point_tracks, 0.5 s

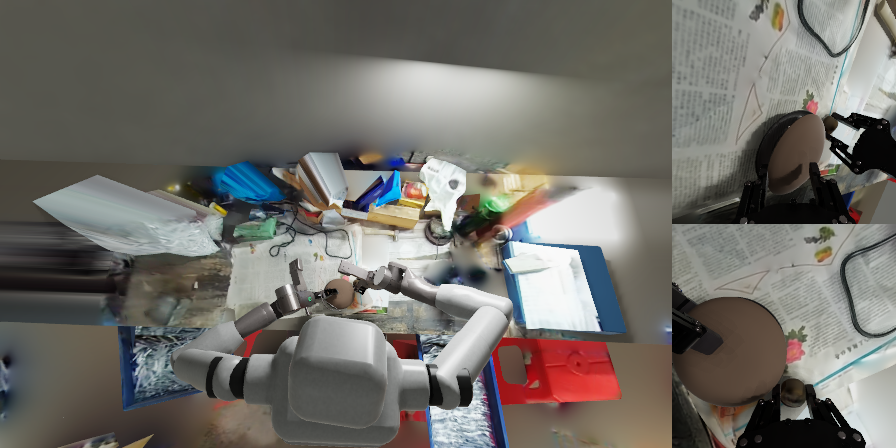R 84 232 1371, -35 20 91, 39 -86 34, 28. L -22 269 1320, 53 9 84, 76 -50 -42, 47. Camera 1375, 1 -37 -93
0: (371.0, 281.5, 1.261)
1: (355.2, 288.8, 1.363)
2: (359.8, 277.5, 1.379)
10: (311.6, 297.9, 1.219)
11: (337.0, 291.5, 1.306)
12: (323.6, 298.8, 1.334)

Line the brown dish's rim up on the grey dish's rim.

0: (370.9, 281.6, 1.261)
1: (356.5, 285.4, 1.367)
2: (358.4, 280.8, 1.374)
10: (302.6, 302.1, 1.216)
11: (328.6, 295.5, 1.303)
12: (315.4, 302.8, 1.331)
